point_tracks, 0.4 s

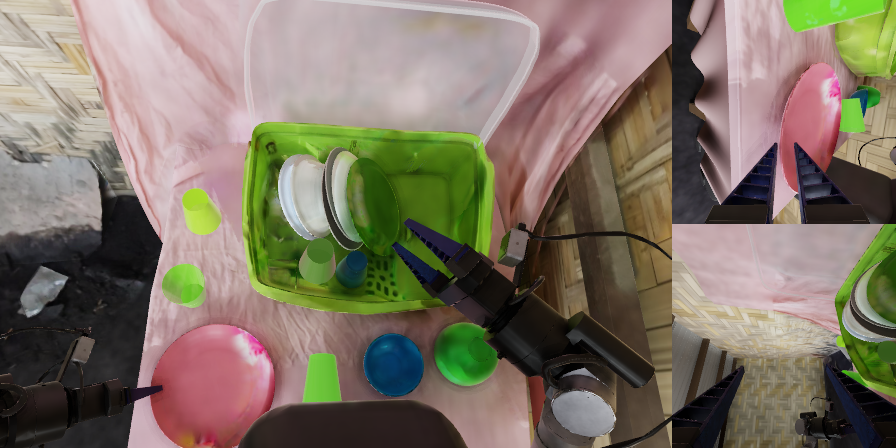R 95 17 620, -71 -67 21, -3 32 95, 102. L -334 302 834, 65 1 76, 73 -31 -61, 23. Camera 945, 10 -37 -92
0: (473.5, 298.9, 0.595)
1: (414.2, 222.0, 0.562)
2: (398.3, 249.0, 0.678)
10: (84.2, 408.0, 0.742)
11: (159.8, 387.4, 0.821)
12: (148.5, 389.3, 0.847)

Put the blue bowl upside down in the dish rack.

0: (473.4, 298.9, 0.595)
1: (414.2, 221.9, 0.562)
2: (398.2, 249.1, 0.678)
10: (69.9, 411.0, 0.721)
11: (151.5, 390.4, 0.794)
12: (135.0, 393.0, 0.832)
